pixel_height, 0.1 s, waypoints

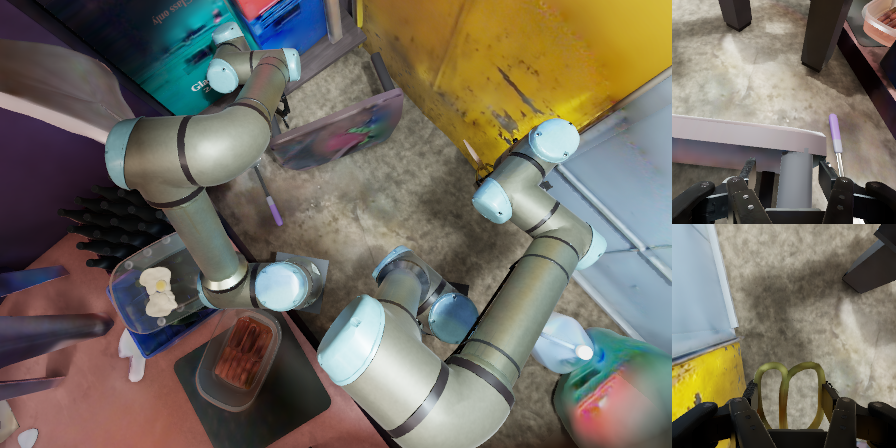R 321 930 214, 0 100 1, -88 0 -47, 60. L -283 1089 434, 22 83 -51, -90 -2 -43, 62. Camera 1391, -8 99 11, 100 9 0

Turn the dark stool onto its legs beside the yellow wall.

R492181461500499500490 L278124340501489504506
